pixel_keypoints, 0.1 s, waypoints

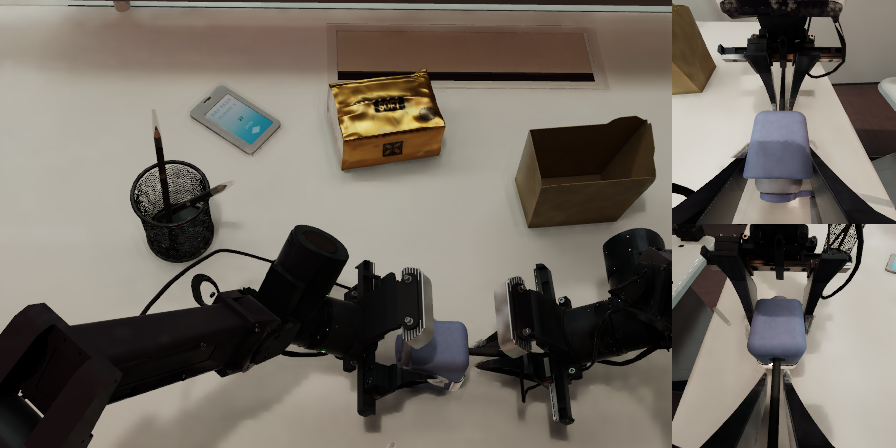R 167 145 868, -81 29 51, 1 -86 51, 15. L 96 138 863, 86 28 43, -2 86 -51, 61. Camera 866, 3 -50 -87

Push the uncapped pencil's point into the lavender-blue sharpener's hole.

R759661501657748489650648513 L492653500588752496585629505
